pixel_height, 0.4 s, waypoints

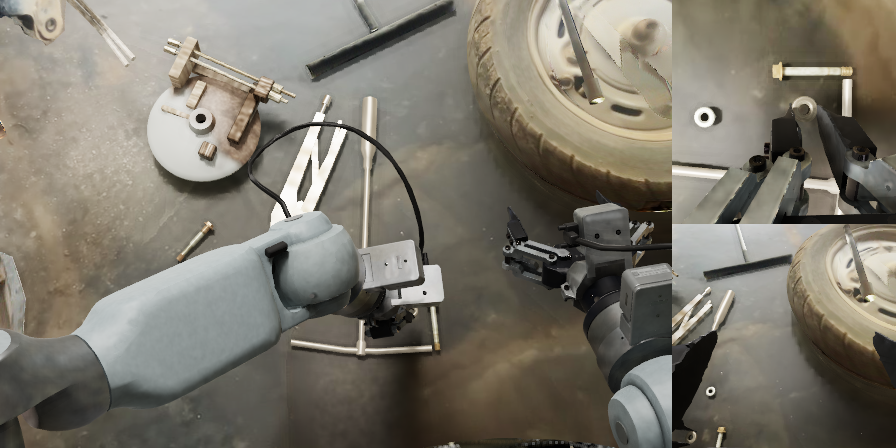R 227 962 306, -16 58 80, 98 3 18, 92. L 91 1183 234, 39 92 3, 8 0 -100, 14. Camera 1234, 0 96 28, 100 0 0

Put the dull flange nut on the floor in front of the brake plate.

L294287056500468499486
